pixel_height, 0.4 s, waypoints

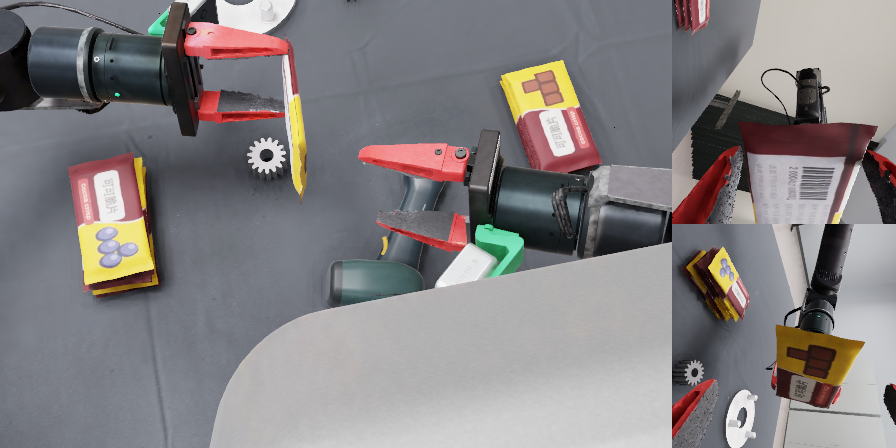R 40 542 189, -94 24 22, -19 -95 23, 88. L -52 568 291, 100 0 -6, 2 -96 29, 66. Camera 785, 0 96 28, 100 0 0

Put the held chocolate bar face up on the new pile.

R341181232499501501501 L311100205507514473459
